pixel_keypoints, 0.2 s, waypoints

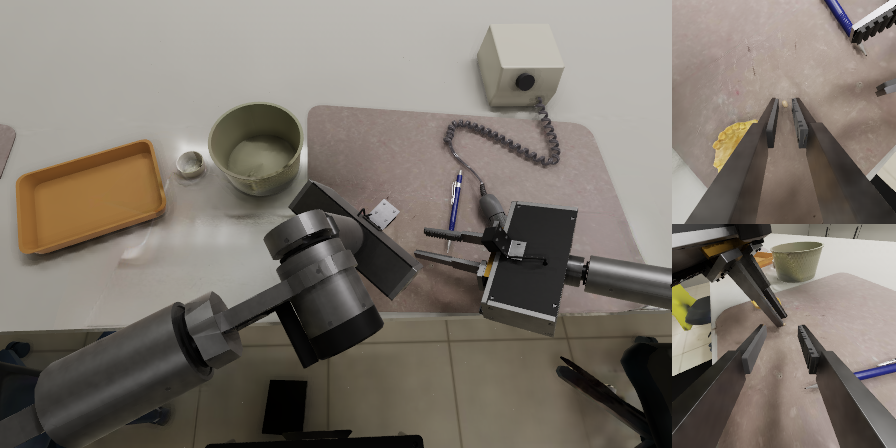R 134 29 537, -82 -15 55, 44 -78 44, 33. L 69 22 574, 32 4 95, 72 63 -27, 14. Camera 555, 1 -41 -91

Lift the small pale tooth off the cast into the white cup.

R681554500587550502597510499 L524519504551529504538511502
